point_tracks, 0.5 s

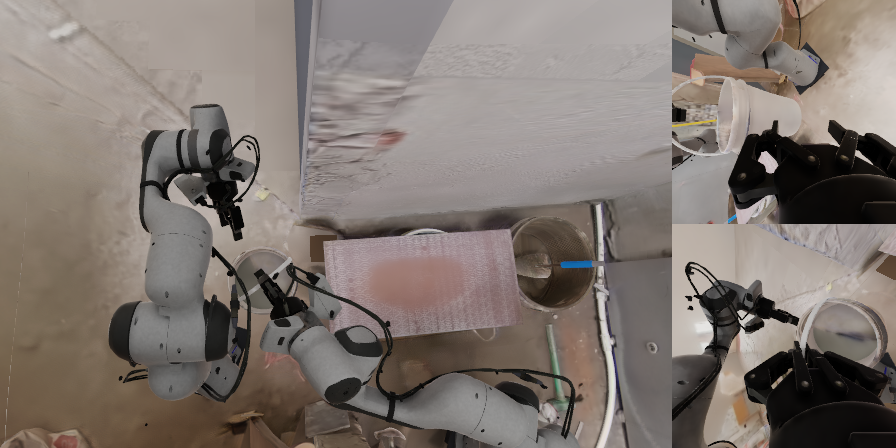R -171 121 1014, -55 -53 65, 27 62 73, 10. L -281 24 1181, 5 86 51, -55 -40 73, 89. Camera 1624, 13 -16 -98
0: (286.5, 310.5, 0.936)
1: (259.5, 272.9, 1.003)
2: (264.5, 279.8, 1.025)
10: (223.3, 193.0, 1.120)
11: (224.1, 224.8, 1.221)
12: (239.5, 241.5, 1.141)

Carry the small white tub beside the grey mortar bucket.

0: (312.0, 340.1, 0.835)
1: (283.1, 292.3, 0.898)
2: (285.8, 296.8, 0.914)
